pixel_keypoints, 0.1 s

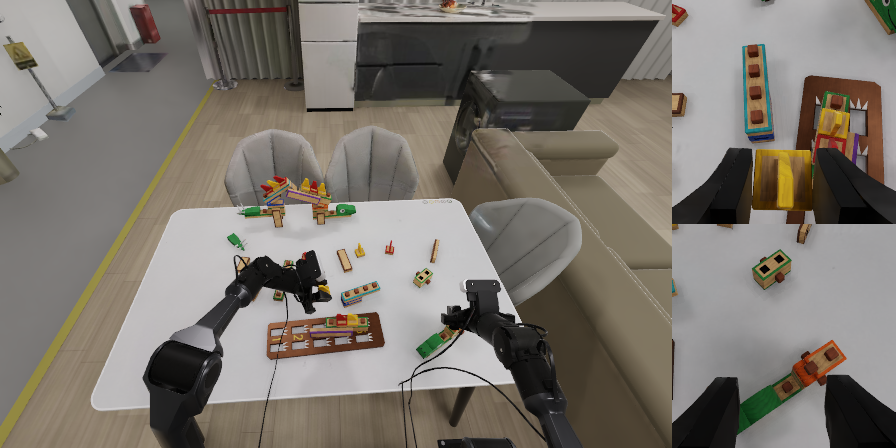R 310 210 733, 0 3 100, 100 0 0, 43. L -33 185 846, 66 34 67, 24 75 -62, 30. Camera 907, 0 -69 -72

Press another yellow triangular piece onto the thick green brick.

R652652500612629500641629500 L456599523489625515489615494
